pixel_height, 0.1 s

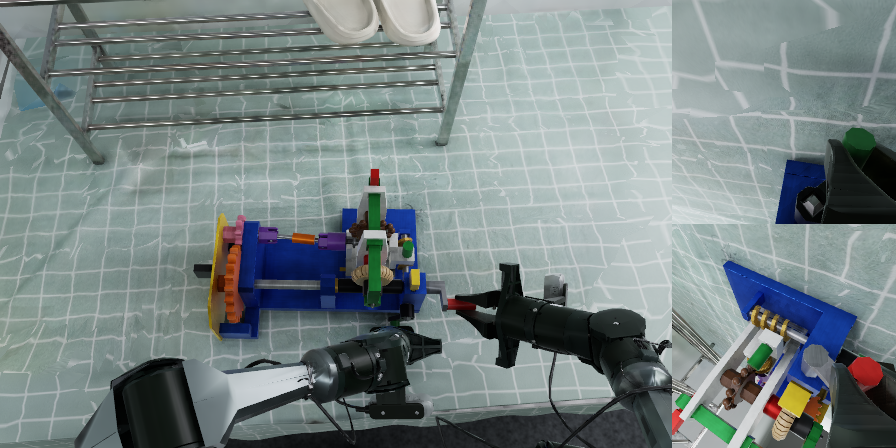R 186 804 248, -64 66 39, -1 50 -87, 16. L 85 867 208, 17 92 34, -98 18 2, 15. Camera 899, -1 90 43, 100 1 0

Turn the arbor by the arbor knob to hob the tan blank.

R467302099501500500484 L394342036500499500485
